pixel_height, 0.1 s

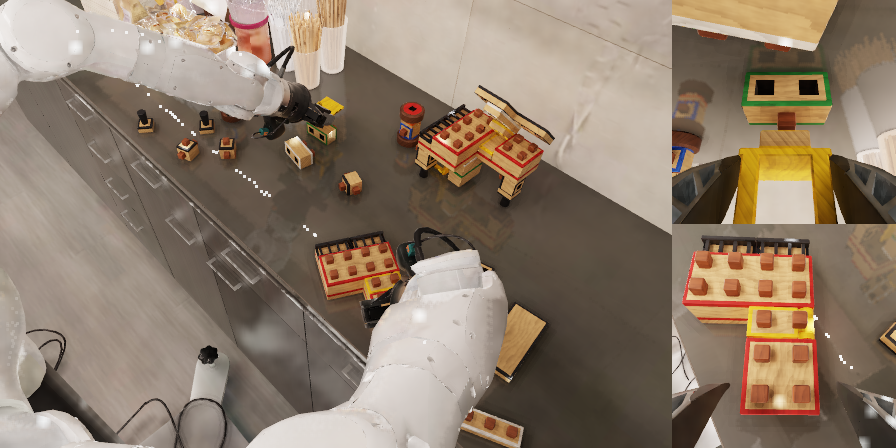R 97 727 425, -12 87 49, 97 0 25, 74. L -32 741 902, 51 67 53, -72 0 69, 51. Camera 807, 0 78 63, 100 0 0

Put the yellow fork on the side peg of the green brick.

R399304080500500500501 L321113064500500500459
